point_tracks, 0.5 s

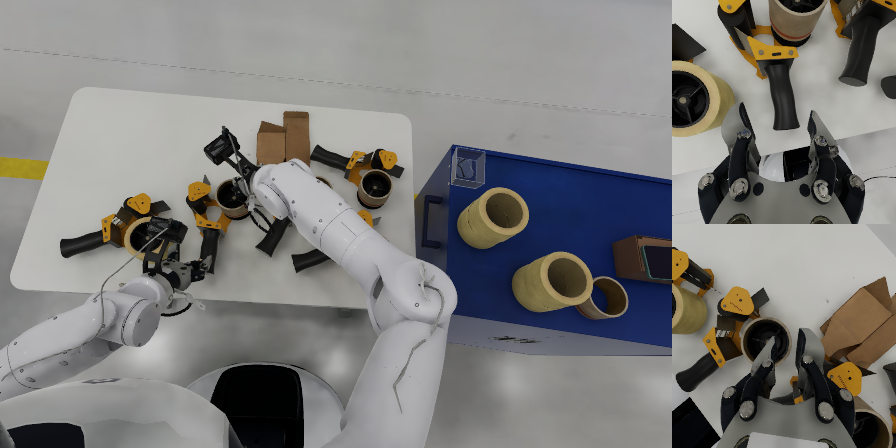R -228 -112 886, -56 -18 81, 67 -67 31, 25. L -319 74 838, 16 -34 93, 97 21 -10, 68. Camera 934, 8 -34 -94
0: (261.0, 182.1, 0.789)
1: (234.3, 183.5, 0.879)
2: (248.2, 171.7, 0.893)
10: (164.5, 281.7, 0.727)
11: (214.1, 260.5, 0.834)
12: (178.0, 252.2, 0.842)

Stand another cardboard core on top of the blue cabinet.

0: (261.1, 182.0, 0.789)
1: (234.4, 183.3, 0.879)
2: (248.0, 171.8, 0.893)
10: (169.9, 283.0, 0.730)
11: (218.0, 261.2, 0.838)
12: (181.9, 254.5, 0.847)
